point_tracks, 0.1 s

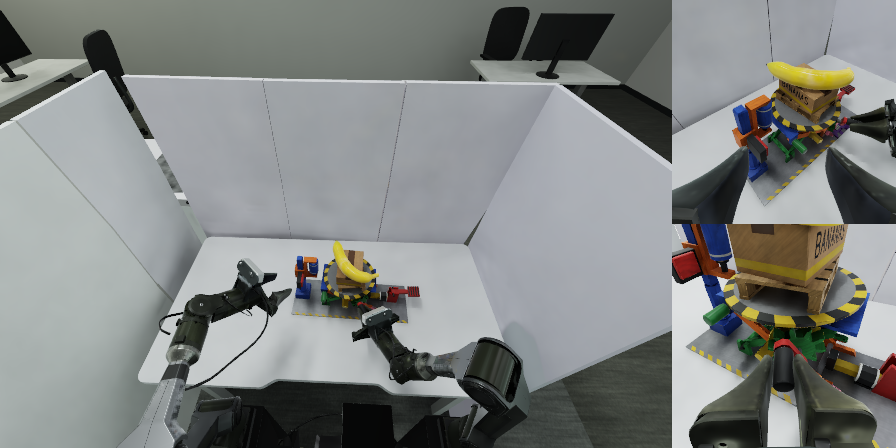R 87 275 855, -39 -37 85, 91 -30 29, 16. L -151 164 734, 63 -12 77, 70 52 -49, 61. Camera 944, 0 -68 -73
0: (383.9, 338.6, 0.753)
1: (358.4, 313.3, 0.849)
2: (368.4, 308.8, 0.860)
10: (240.3, 299.3, 0.641)
11: (289.4, 294.2, 0.714)
12: (271.3, 275.3, 0.754)

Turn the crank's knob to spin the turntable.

0: (386.4, 337.5, 0.751)
1: (361.3, 312.2, 0.849)
2: (370.0, 308.2, 0.858)
10: (240.3, 299.4, 0.641)
11: (289.4, 294.3, 0.714)
12: (271.2, 275.2, 0.754)
